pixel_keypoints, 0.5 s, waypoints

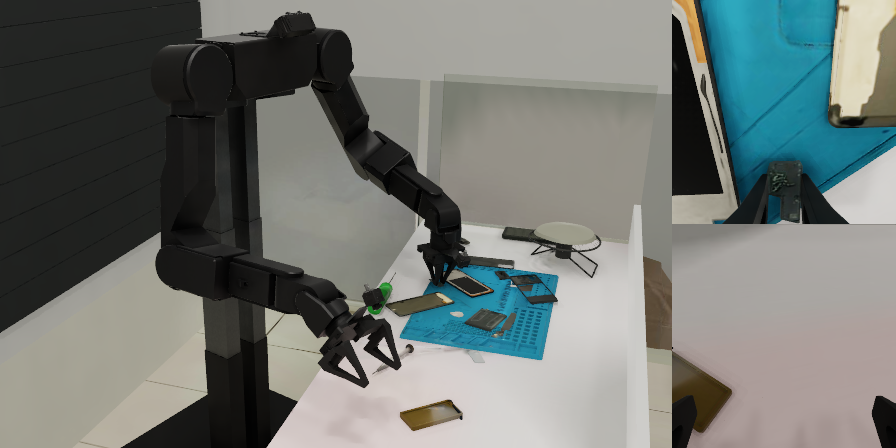R 73 248 1284, 63 69 -35, -59 13 -80, 99. L 255 139 1889, -2 93 36, -90 14 -42, 18. Base. Camera 797, 0 -94 -34

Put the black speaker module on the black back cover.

R498641500561705500523735500 L616490517611559515616556515 B500500500
